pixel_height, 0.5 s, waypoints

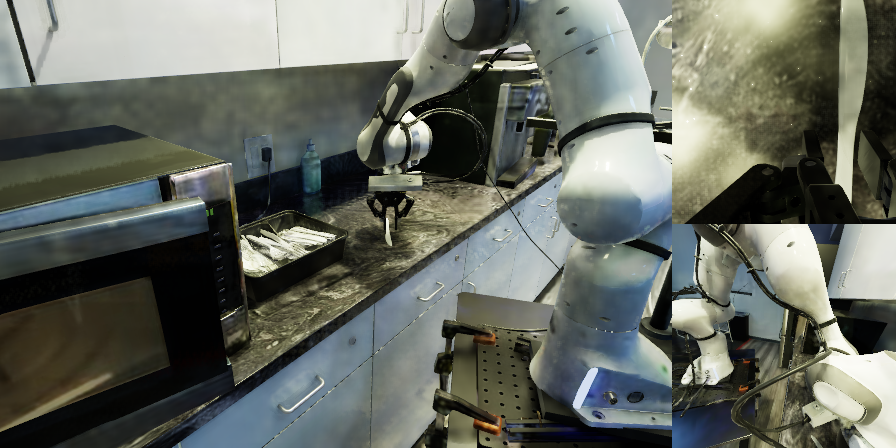R 151 486 1089, 4 100 4, -100 3 8, 27. Camera 509, 0 40 92, 100 1 0

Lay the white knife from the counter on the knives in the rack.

R388227015499498504501
